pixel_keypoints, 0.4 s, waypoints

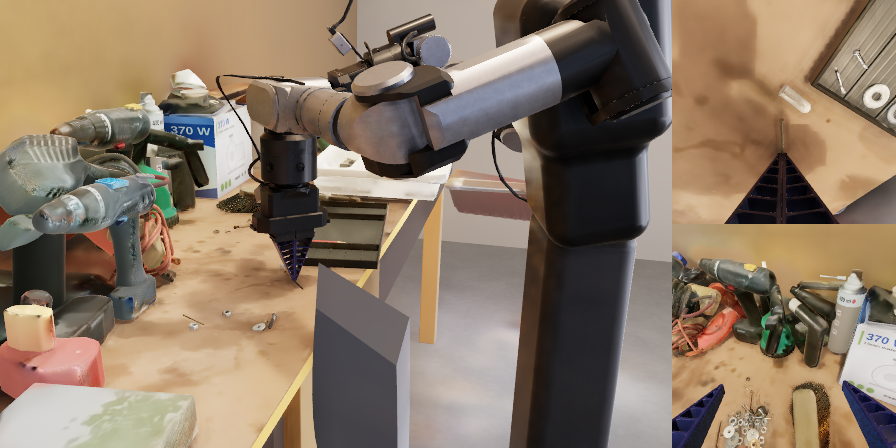R -76 -242 1469, -94 33 -12, -23 -31 92, 103. L -69 81 1182, 0 95 31, 90 -13 41, 3. Camera 459, 0 -95 -31

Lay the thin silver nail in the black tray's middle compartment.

L461425508468530509458533510
